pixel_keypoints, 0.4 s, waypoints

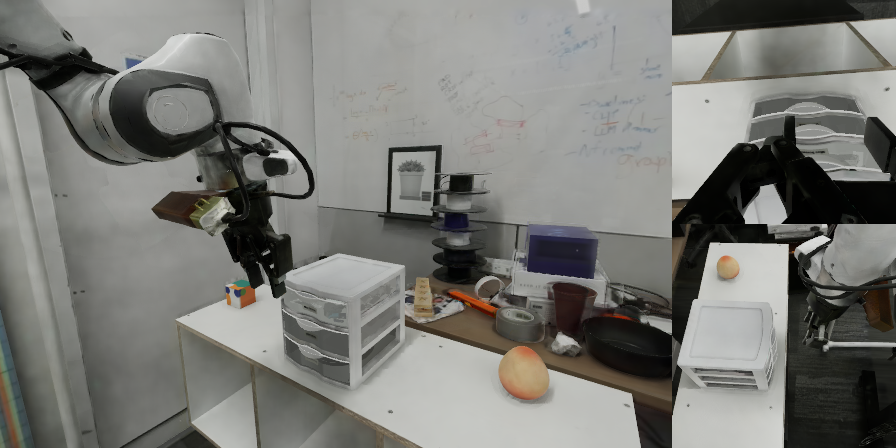R -108 97 518, 16 92 35, -75 -12 65, 55. Camera 396, -3 -98 -19

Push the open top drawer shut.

R402485473446606450404583495
